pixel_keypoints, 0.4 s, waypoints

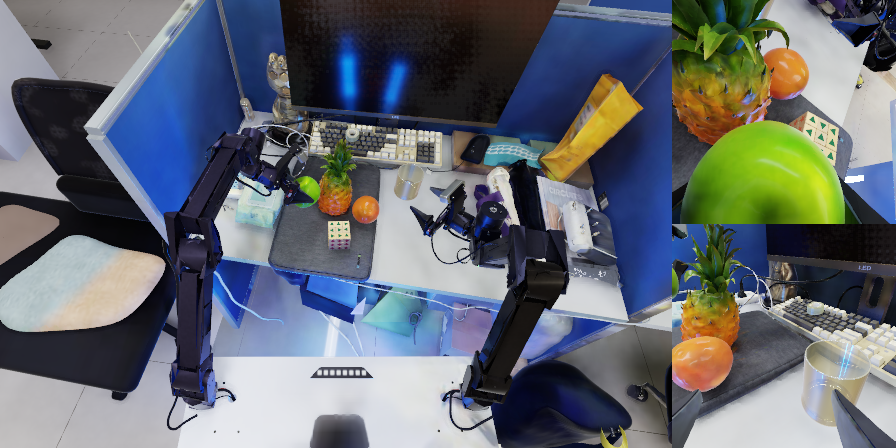R 239 -65 978, -72 -53 45, 69 -60 40, 87. L -80 -81 948, 79 35 50, 33 45 -83, 78. Camera 902, 1 -54 -84

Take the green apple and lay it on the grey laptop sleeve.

R627483548579463558606434553 L428426529461469580458446528
